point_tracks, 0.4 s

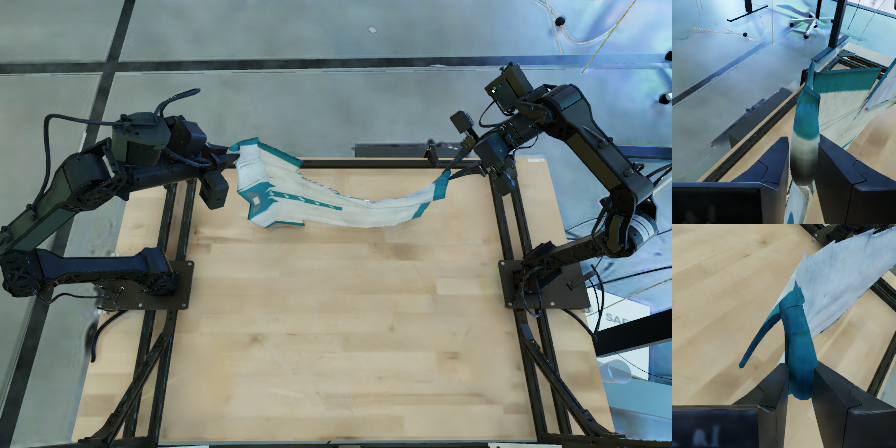R 236 -107 855, -74 49 47, -57 -82 -4, 11. L -200 -129 784, 71 -27 65, 59 72 -35, 12. Camera 1049, 1 -41 -91
0: (504.2, 138.3, 0.799)
1: (454.6, 178.5, 0.856)
2: (446.1, 166.0, 0.854)
10: (168.8, 167.7, 0.706)
11: (234.7, 161.7, 0.778)
12: (226.3, 150.6, 0.789)

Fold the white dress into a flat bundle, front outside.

0: (504.0, 149.5, 0.792)
1: (453.8, 188.2, 0.851)
2: (448.1, 180.4, 0.850)
10: (166.9, 178.7, 0.700)
11: (232.1, 171.6, 0.775)
12: (226.8, 164.8, 0.783)
